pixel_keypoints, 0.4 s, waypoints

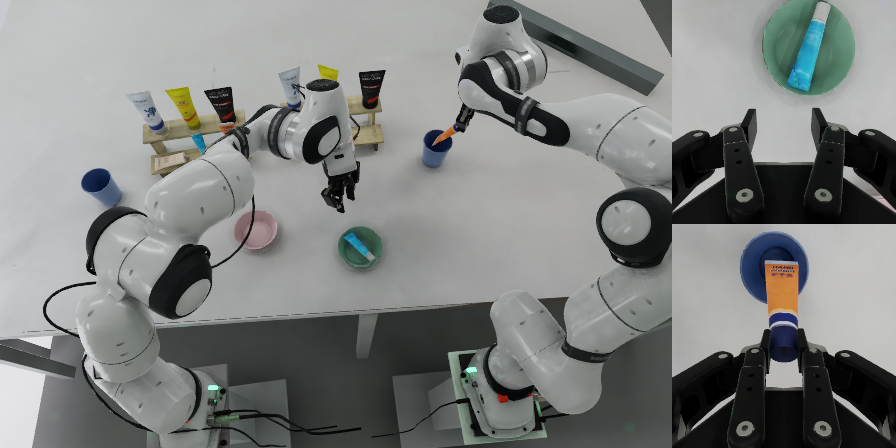R 341 -266 1195, 2 45 89, 49 -78 38, 25. L 25 -55 1165, 15 67 73, -55 67 -50, 48. Camera 1143, -2 -45 -89

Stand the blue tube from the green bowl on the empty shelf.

R647289452634346459638337452 L504442495511508484528487473
